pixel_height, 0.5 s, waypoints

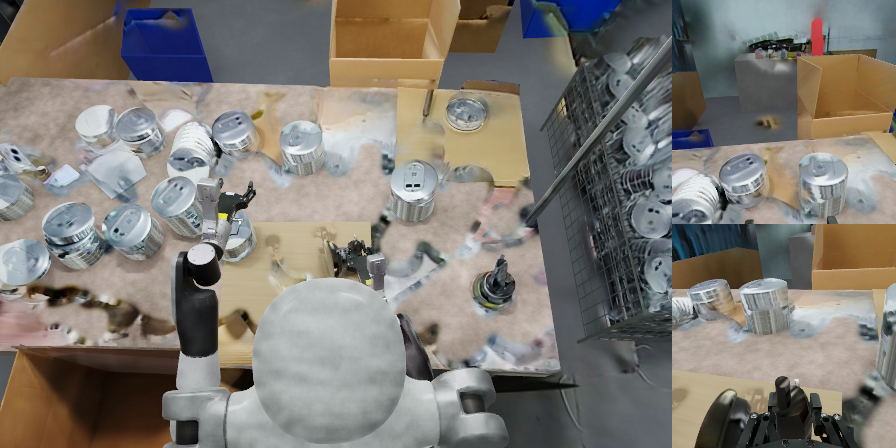R 33 1203 488, -26 18 95, 96 11 24, 30. L -275 1016 583, 11 29 95, 99 1 -12, 69. Camera 1328, -2 91 42, 100 2 0

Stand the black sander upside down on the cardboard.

R338247093470489572470
